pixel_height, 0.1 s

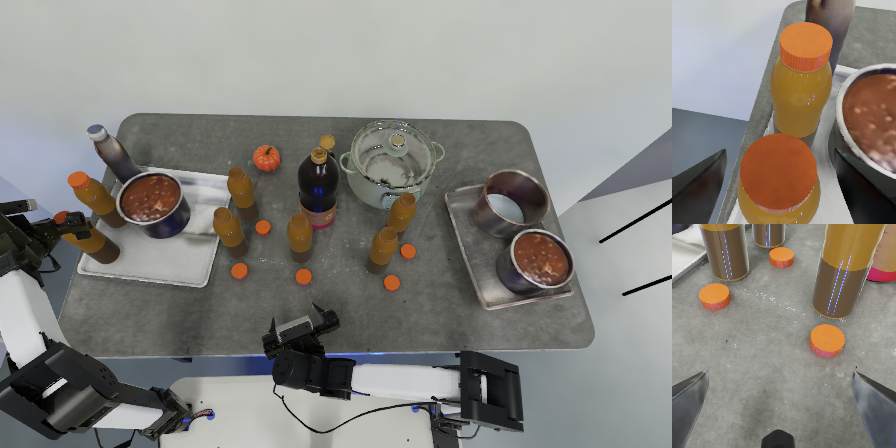R -49 844 195, -31 53 79, 93 -1 38, 88. L -556 745 373, -17 63 76, 97 -1 22, 65. Camera 949, 5 89 45, 100 -5 0

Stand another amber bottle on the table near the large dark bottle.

R294314106500500500501 L064219204500499500498
